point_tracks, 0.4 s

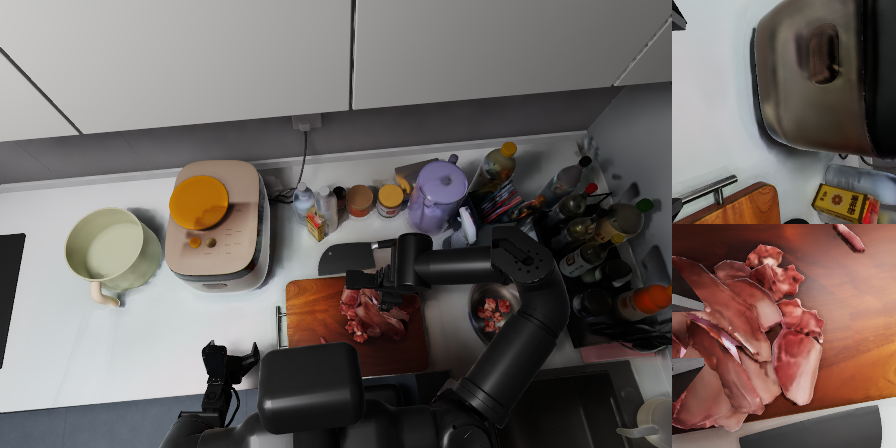R 132 210 1233, -10 41 91, 8 -91 41, 35. L -274 318 1205, 4 -54 84, 100 4 -2, 107. Camera 1342, -1 -38 -93
0: (392.7, 287.4, 1.124)
1: (383.0, 309.0, 1.221)
2: (383.6, 289.6, 1.244)
10: (224.4, 377.0, 1.104)
11: (258.6, 341.5, 1.203)
12: (212.6, 339.2, 1.206)

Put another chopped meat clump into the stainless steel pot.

0: (362.6, 304.4, 1.126)
1: (358.9, 324.2, 1.225)
2: (358.8, 304.8, 1.246)
